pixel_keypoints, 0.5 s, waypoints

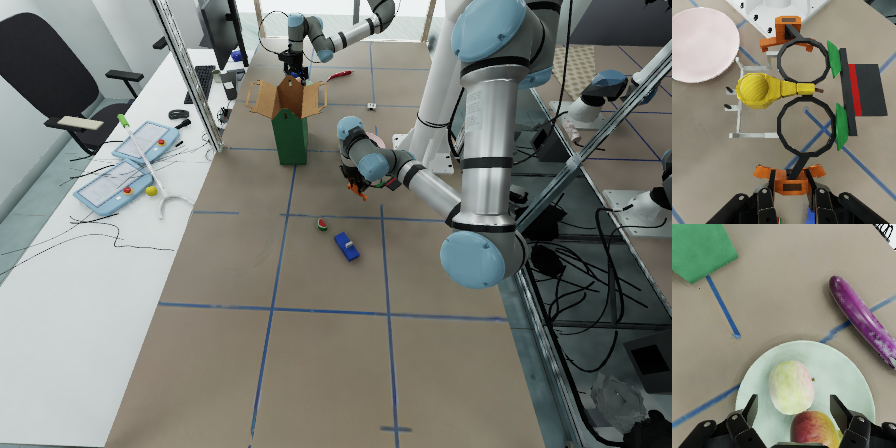R -223 -779 1631, -10 68 73, -85 -44 30, 88. L 79 -139 1109, 14 44 89, 68 61 -40, 39. Camera 996, 1 -56 -83

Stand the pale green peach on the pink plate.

R460268517468306516453298516 L518417500522448507519443493
